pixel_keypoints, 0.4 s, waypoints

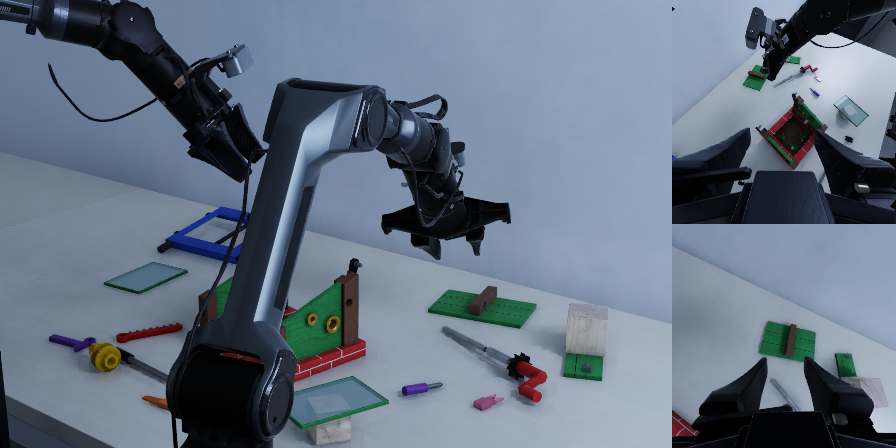R 161 30 1423, 29 55 78, 95 -8 -29, 49. L -113 -81 1346, 67 72 16, -10 30 -95, 87. Camera 577, 0 -95 -31

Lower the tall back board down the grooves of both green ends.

R618521519610587521661600515 L345299500403420502419390498
